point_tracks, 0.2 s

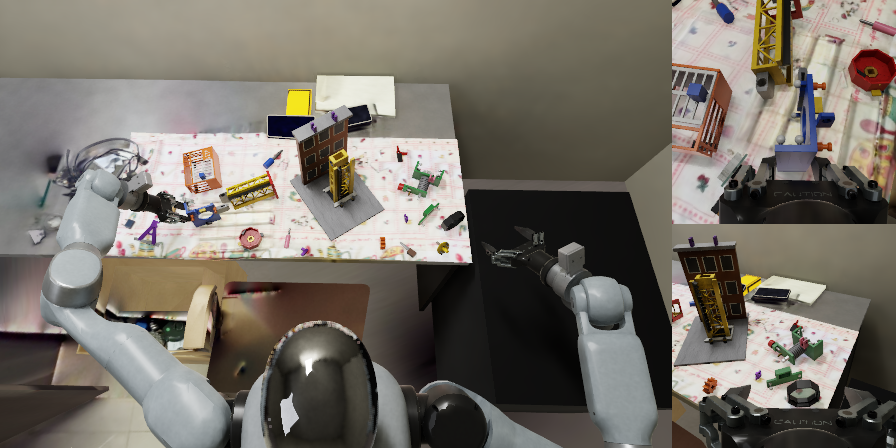R 409 26 1063, -35 -43 83, 91 -37 20, 101. L -452 -29 1301, 47 20 86, 36 84 -40, 38. Camera 1221, 0 -43 -90
0: (533.3, 257.9, 0.963)
1: (477.8, 243.6, 1.051)
2: (517.6, 225.5, 1.075)
10: (157.3, 205.3, 1.198)
11: (191.9, 222.6, 1.289)
12: (187.7, 207.0, 1.312)

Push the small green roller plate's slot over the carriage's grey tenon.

10: (157.4, 202.4, 1.179)
11: (191.3, 214.6, 1.278)
12: (189.8, 209.2, 1.286)
